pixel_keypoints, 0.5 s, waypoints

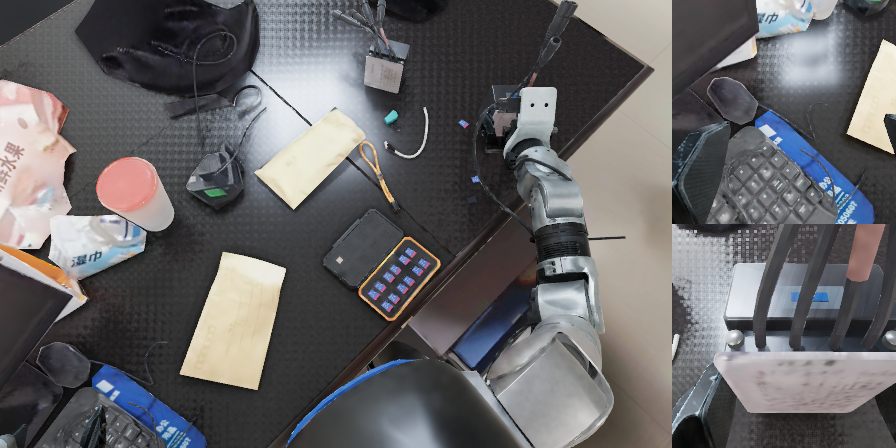R 279 -176 771, -2 -67 74, 100 -1 1, 66. L -300 219 514, -10 -54 84, 98 -21 -2, 82. Camera 722, 0 -36 -93

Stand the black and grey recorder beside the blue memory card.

R705396510668335509696335507 L174912500
